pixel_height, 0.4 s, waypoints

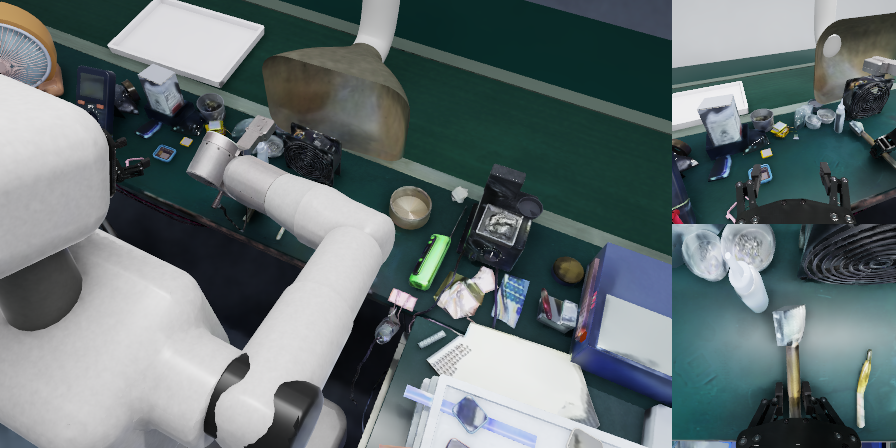R -192 947 622, 11 95 28, 90 2 -43, 23. L -426 827 669, 63 27 73, 75 3 -66, 70. Camera 966, -1 86 52, 100 1 0

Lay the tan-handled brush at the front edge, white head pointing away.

R254205016500500500477
